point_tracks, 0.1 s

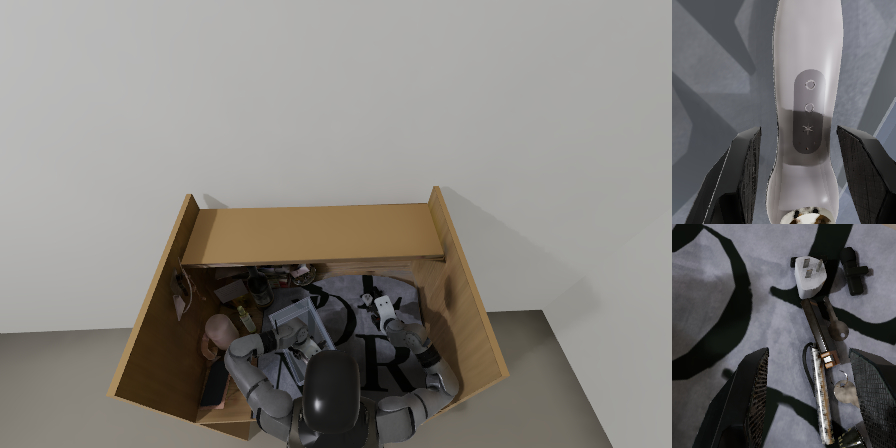R 148 313 1026, -20 -4 98, 94 -29 18, 40. L -112 461 1047, 7 74 67, -67 53 -52, 40. Camera 1129, 0 -64 -77
0: (392.0, 327.6, 0.908)
1: (370.6, 317.3, 1.020)
2: (386.4, 311.3, 1.031)
10: (299.4, 337.7, 0.967)
11: (298.2, 360.6, 1.031)
12: (310.5, 347.8, 1.063)

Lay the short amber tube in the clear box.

0: (392.0, 327.6, 0.908)
1: (370.6, 317.2, 1.020)
2: (386.3, 311.3, 1.031)
10: (299.0, 336.6, 0.963)
11: (297.7, 359.8, 1.027)
12: (310.2, 346.8, 1.058)
